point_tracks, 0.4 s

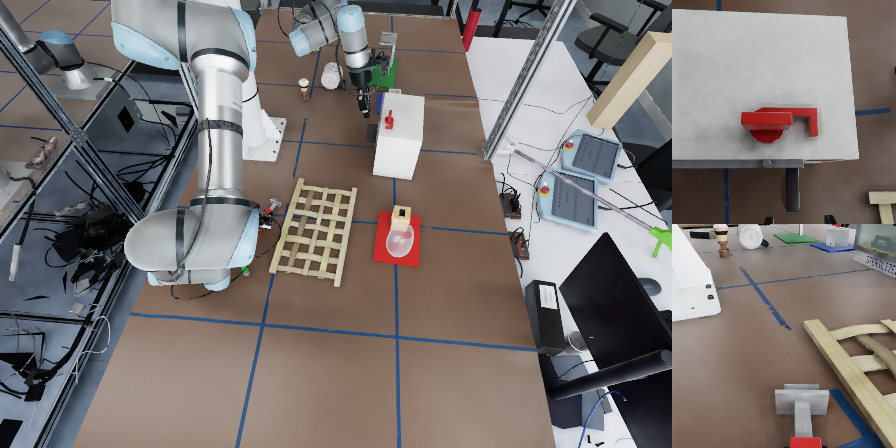R -246 -36 1236, 36 -31 88, 90 37 -24, 21. L 110 -397 1215, 23 65 73, -17 76 -63, 38. Camera 1014, 1 -57 -82
0: (247.7, 224.0, 1.130)
1: (262.6, 211.8, 1.241)
2: (272.2, 215.9, 1.231)
10: (361.3, 79.1, 1.127)
11: (366.3, 116.1, 1.197)
12: (368.2, 107.0, 1.233)

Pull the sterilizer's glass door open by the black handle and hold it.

0: (247.7, 224.0, 1.130)
1: (265.0, 212.8, 1.239)
2: (269.8, 214.8, 1.234)
10: (366.3, 94.0, 1.165)
11: (370.8, 129.0, 1.235)
12: (372.5, 119.8, 1.271)
